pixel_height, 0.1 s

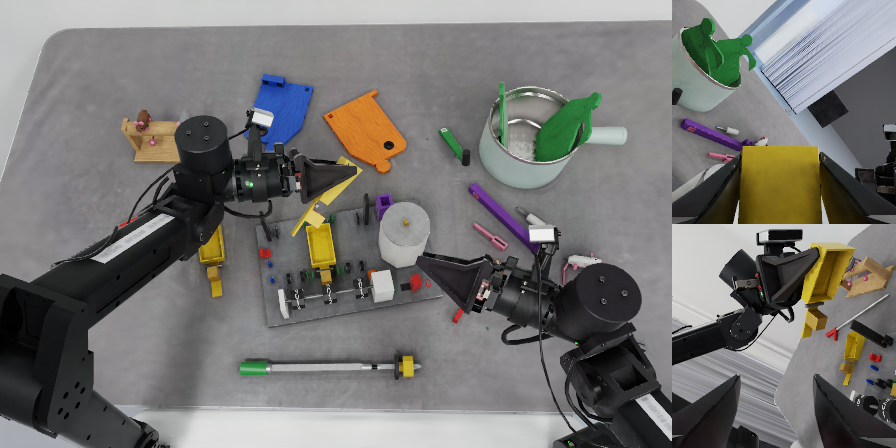R 93 614 226, -90 5 43, 25 87 42, 41. L -9 635 369, 98 12 18, 21 -77 -60, 40. Camera 866, -3 91 41, 100 3 0

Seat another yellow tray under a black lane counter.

R410262259503496513499 L350172262496500486460
